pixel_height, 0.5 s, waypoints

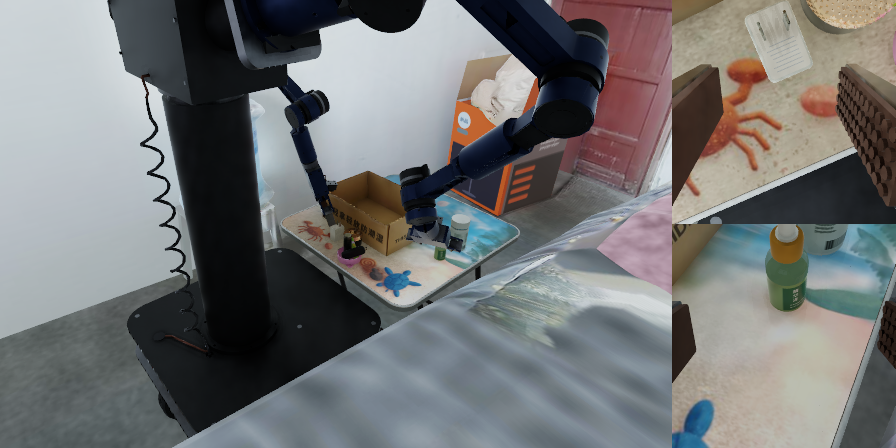R 262 688 1008, 29 67 68, 92 1 -40, 73. L -23 706 1176, 26 96 7, 28 0 -96, 48. Camera 786, 0 53 85, 100 0 0

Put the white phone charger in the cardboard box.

R435244099500500500502 L335229036499502500499
